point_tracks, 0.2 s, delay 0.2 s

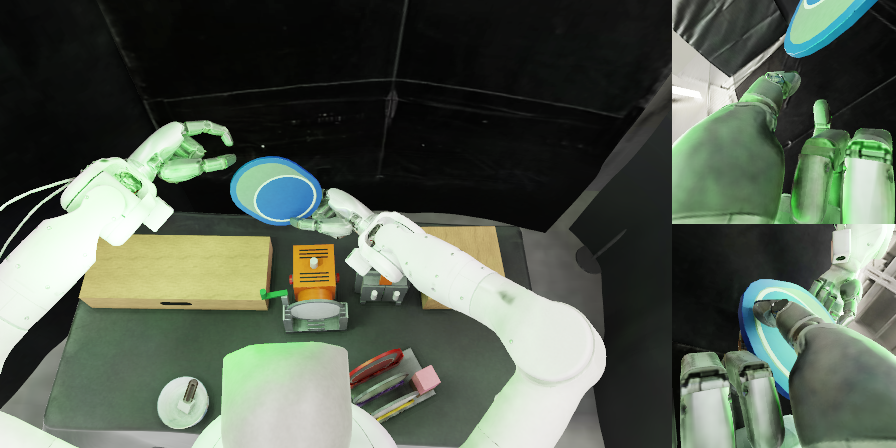R -87 -15 938, -98 20 5, 10 68 -73, 3, tips -41 -89 192, -41 -99 192, -26 -78 97, -6 -80 91, 13 -86 80. L -182 -125 822, 89 3 45, -25 -78 57, 26, tips -45 79 194, -44 113 194, -25 78 97, -4 81 92, 15 85 82. Camera 1220, 2 -48 -88
0: (352.0, 204.2, 0.932)
1: (291.2, 212.5, 0.946)
2: (291.5, 220.4, 0.930)
3: (-0.041, -0.089, 0.192)
4: (-0.041, -0.099, 0.192)
5: (-0.026, -0.078, 0.097)
6: (-0.006, -0.080, 0.091)
7: (0.013, -0.086, 0.080)
10: (154.4, 143.1, 0.769)
11: (227.6, 141.5, 0.836)
12: (231.0, 160.3, 0.809)
13: (-0.045, 0.079, 0.194)
14: (-0.044, 0.113, 0.194)
15: (-0.025, 0.078, 0.097)
16: (-0.004, 0.081, 0.092)
17: (0.015, 0.085, 0.082)

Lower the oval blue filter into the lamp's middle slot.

0: (351.9, 204.3, 0.932)
1: (291.1, 213.1, 0.945)
2: (291.4, 220.0, 0.931)
10: (172.0, 142.9, 0.761)
11: (245.3, 145.2, 0.826)
12: (248.6, 162.6, 0.794)
14: (-0.044, 0.112, 0.194)
